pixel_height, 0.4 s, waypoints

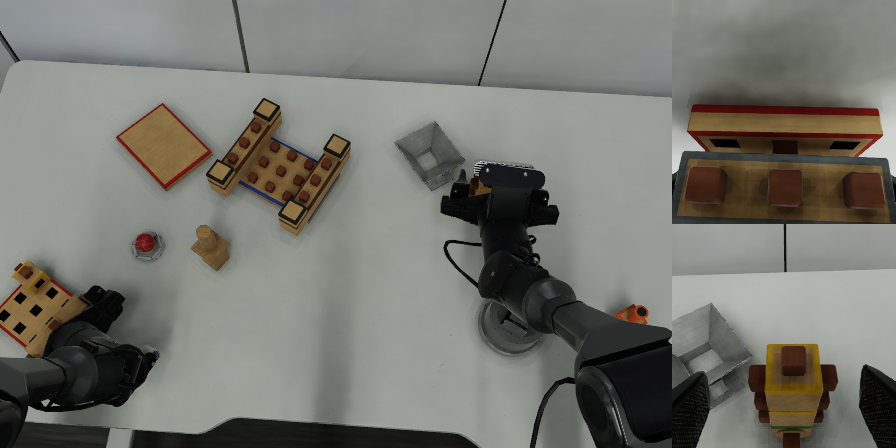R 222 840 435, 8 50 86, 100 0 -10, 79. L -377 897 232, -58 72 39, -57 -2 -82, 95. Camera 943, 0 92 40, 100 0 0

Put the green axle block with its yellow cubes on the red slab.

R493177081501502500501 L062332044499500500460
